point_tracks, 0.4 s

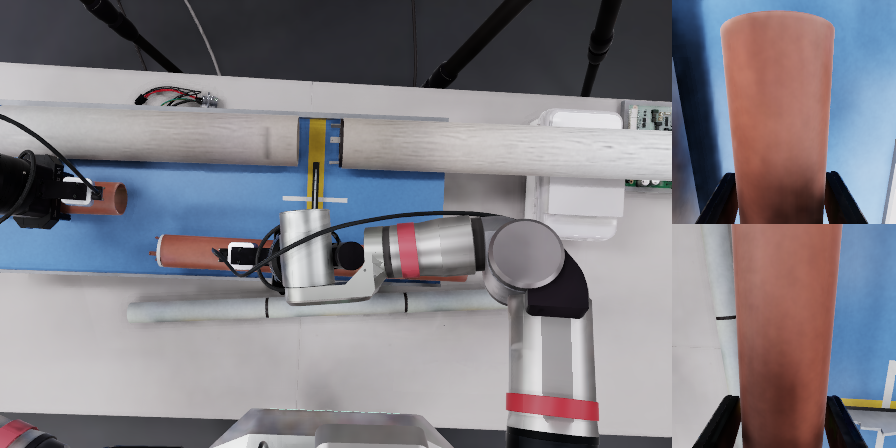R -78 58 897, -18 6 98, 4 -100 7, 57. L -473 -47 890, 13 8 99, -3 100 -8, 57. Camera 1095, 2 2 -100
0: (299.1, 257.8, 0.779)
1: (290.3, 279.6, 0.895)
2: (292.3, 235.4, 0.900)
10: (9.1, 185.9, 0.772)
11: (60.3, 218.7, 0.887)
12: (63.7, 174.5, 0.893)

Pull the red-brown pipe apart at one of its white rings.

0: (298.1, 258.7, 0.788)
1: (290.1, 268.4, 0.905)
2: (290.9, 247.9, 0.907)
10: (9.7, 186.5, 0.780)
11: (61.2, 207.4, 0.897)
12: (62.7, 186.7, 0.900)
